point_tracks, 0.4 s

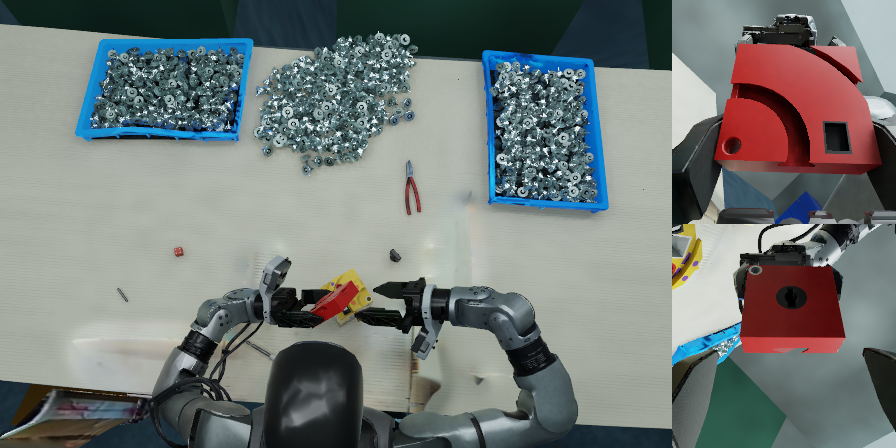R 56 126 933, -91 2 42, -39 33 -86, 81. L -16 143 970, 91 -3 -41, -38 33 -86, 72. Camera 1158, 1 -31 -95
0: (443.6, 304.6, 0.882)
1: (380.9, 288.3, 0.976)
2: (359.4, 316.2, 0.890)
10: (265.5, 306.8, 1.020)
11: (315.4, 321.8, 0.931)
12: (337.1, 296.8, 1.010)

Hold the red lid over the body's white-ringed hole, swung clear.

0: (428.7, 305.6, 0.891)
1: (367.9, 289.3, 0.985)
2: (345.3, 316.9, 0.898)
10: (265.5, 306.8, 1.020)
11: (320.5, 315.9, 0.948)
12: (332.6, 301.9, 0.993)
